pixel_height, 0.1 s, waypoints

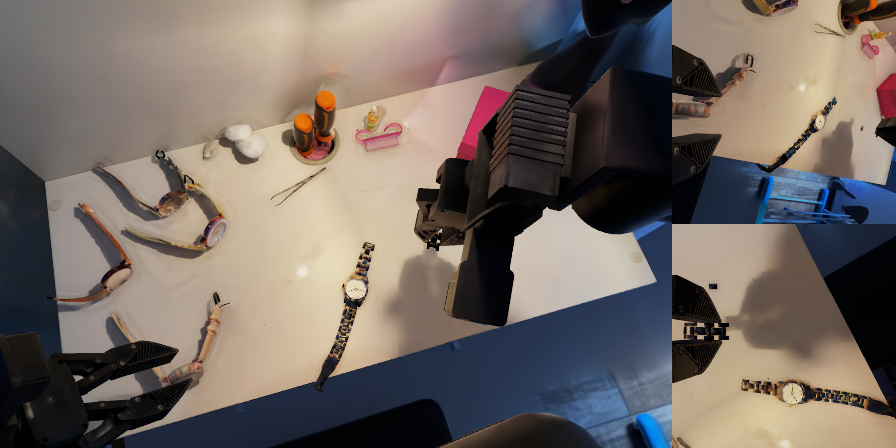R 124 614 210, -10 99 9, -97 -11 22, 15. L -186 623 45, 65 69 31, 52 -10 -85, 34. Camera 698, 0 94 34, 100 0 0

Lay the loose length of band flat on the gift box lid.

R444225094503510504485 L172373074500500500499
